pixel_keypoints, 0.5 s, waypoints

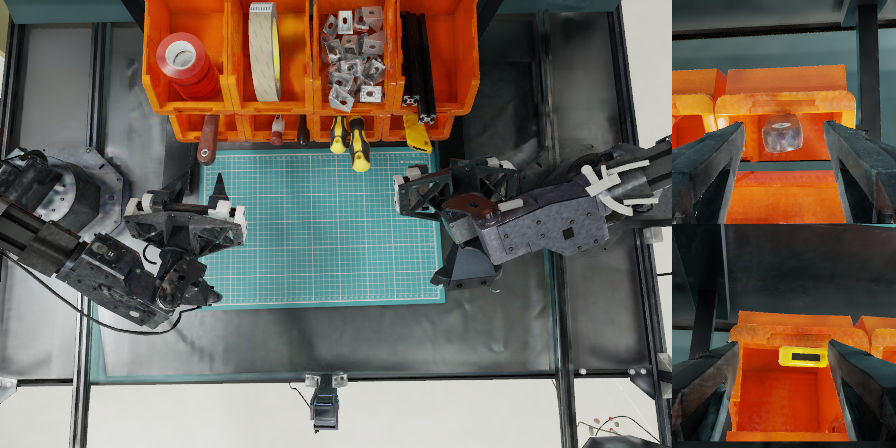R 144 -79 621, -8 -43 90, -99 13 -3, 49. L -196 -61 629, 3 -74 67, -100 -7 -3, 43. Camera 798, 3 -17 -99

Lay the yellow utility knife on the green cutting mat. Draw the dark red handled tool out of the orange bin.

R630461487622410489578418488 L344530487346429484386433483
